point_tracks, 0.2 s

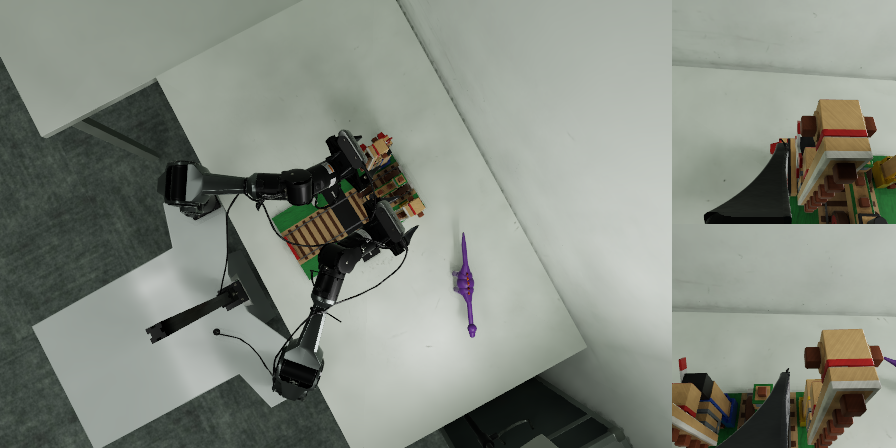R 162 -23 1030, 73 -44 52, 53 85 -2, 80. L 73 -169 1033, 69 -41 59, 53 84 -3, 79. Camera 1331, 0 -4 -100
0: (369.1, 237.1, 0.967)
1: (392.2, 196.9, 1.031)
2: (414.3, 231.7, 1.029)
10: (331.8, 171.1, 0.962)
11: (377.2, 171.5, 1.031)
12: (355.3, 137.2, 1.034)

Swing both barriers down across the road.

0: (369.5, 236.9, 0.967)
1: (392.6, 196.5, 1.031)
2: (414.8, 231.6, 1.028)
10: (331.8, 171.1, 0.962)
11: (377.4, 171.7, 1.031)
12: (355.2, 137.0, 1.035)
